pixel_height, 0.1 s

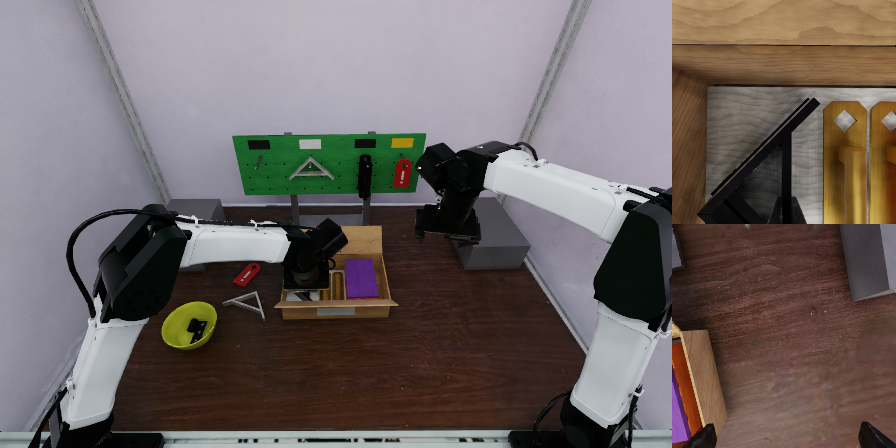R 237 478 525, 6 95 30, 99 -1 -17, 84. L -68 617 514, -1 90 43, 100 0 3, 5. Camera 664, 0 63 77, 100 0 0

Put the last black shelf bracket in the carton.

R440241186500500500499 L309284050500500500495
